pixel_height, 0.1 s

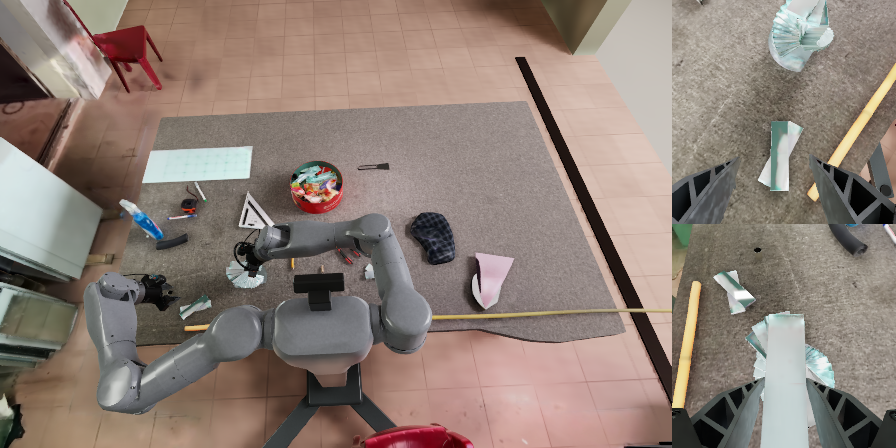R -352 1186 491, -58 82 3, 6 1 100, 30. L -592 1180 380, 31 90 29, 67 1 -74, 50. Camera 1360, -2 87 49, 100 2 0

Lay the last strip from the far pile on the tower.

R240266160501499500470 L174294181500500500501
